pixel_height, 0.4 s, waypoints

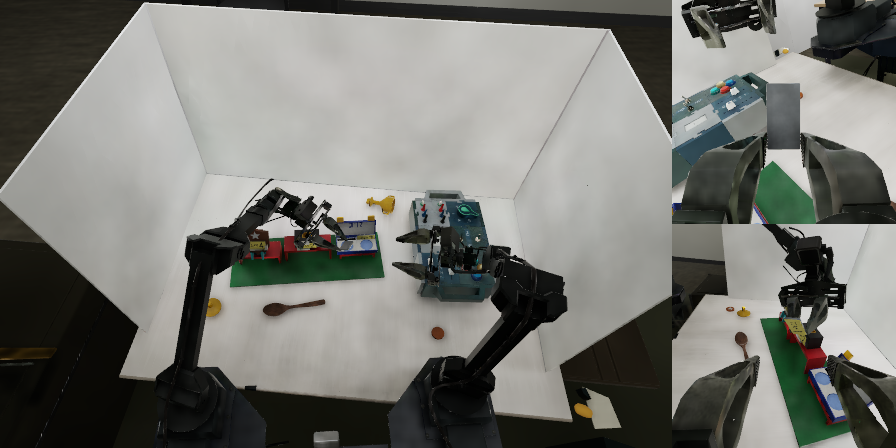R 163 817 485, -95 19 23, 21 -11 97, 63. L 17 873 546, 82 32 -48, -56 26 -79, 27. Camera 1059, 0 82 57, 100 -1 0

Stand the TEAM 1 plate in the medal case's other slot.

R399252243500500500501 L334232208501494489473
